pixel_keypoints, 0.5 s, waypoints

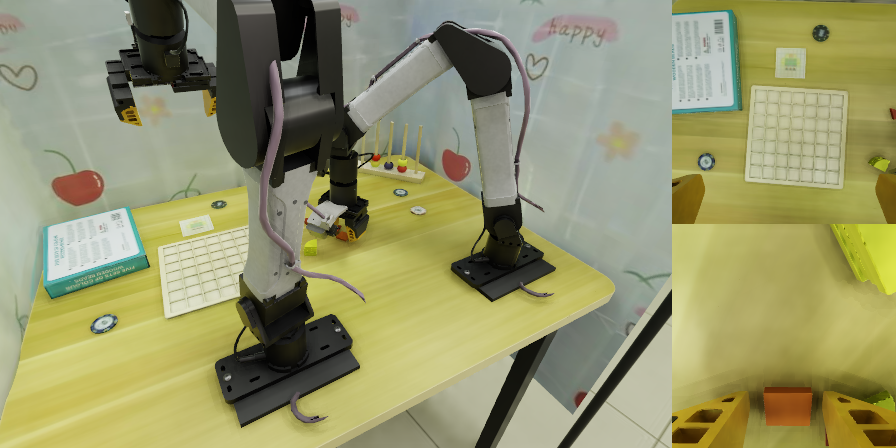R 16 22 796, 1 83 55, -85 -29 44, 40. L -250 -172 549, -25 51 82, 87 -26 43, 94. Camera 474, 0 -83 -56

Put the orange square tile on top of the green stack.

R507443501514519507500511495 L327225500
